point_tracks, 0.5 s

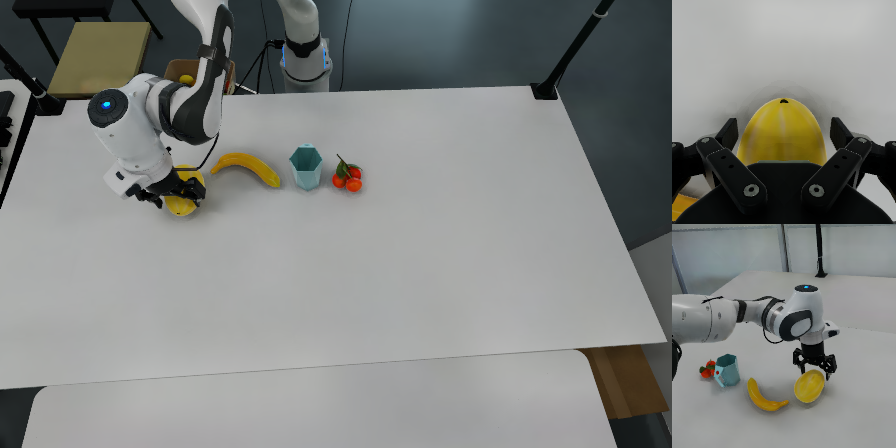R -389 -48 916, -3 43 90, -100 3 -5, 89. Camera 856, 2 -43 -90
0: (161.1, 179.2, 0.808)
1: (202.6, 204.3, 0.919)
2: (158.1, 205.6, 0.913)

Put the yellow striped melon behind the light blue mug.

0: (164.7, 182.8, 0.823)
1: (205.5, 207.1, 0.934)
2: (162.0, 208.4, 0.930)
